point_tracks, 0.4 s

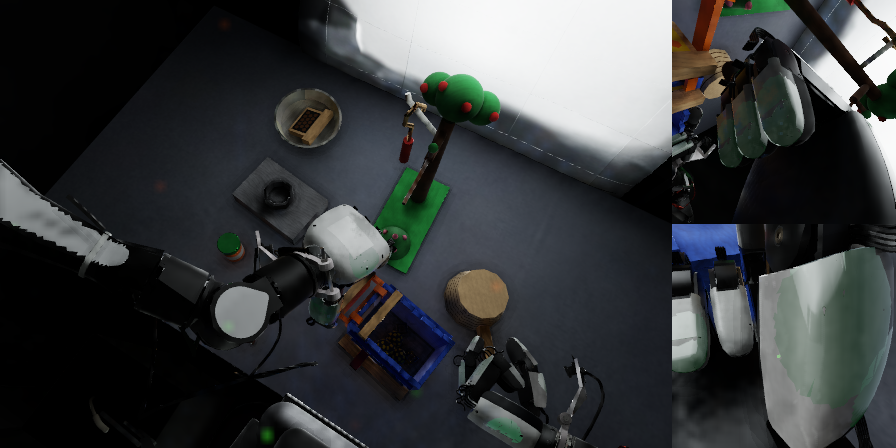R 243 186 670, 7 -43 90, 100 8 -4, 32, tips 34 100 73, 35 44 78, 22 75 8, 38 73 -4, 53 71 -16. L 25 90 629, 36 62 70, 67 -69 27, 89, tips 21 -130 81, 22 -16 85, 19 -74 16, 36 -73 4, 52 -73 -8. Camera 740, 0 -37 -93
0: (518.8, 409.0, 0.562)
1: (477.6, 344.0, 0.671)
2: (511.8, 347.0, 0.669)
3: (0.034, 0.100, 0.073)
4: (0.035, 0.044, 0.078)
5: (0.022, 0.075, 0.008)
6: (0.038, 0.073, -0.004)
7: (0.053, 0.071, -0.016)
10: (321.1, 236.0, 0.545)
11: (377.3, 259.1, 0.644)
12: (327.7, 314.6, 0.614)
13: (0.021, -0.130, 0.081)
14: (0.022, -0.016, 0.085)
15: (0.019, -0.074, 0.016)
16: (0.036, -0.073, 0.004)
17: (0.052, -0.073, -0.008)

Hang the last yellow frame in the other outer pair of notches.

0: (516.8, 409.1, 0.563)
1: (473.6, 344.3, 0.672)
2: (511.7, 347.5, 0.670)
10: (322.8, 241.1, 0.556)
11: (372.3, 268.3, 0.652)
12: (333.9, 311.4, 0.628)
13: (0.022, -0.126, 0.081)
14: (0.023, -0.019, 0.085)
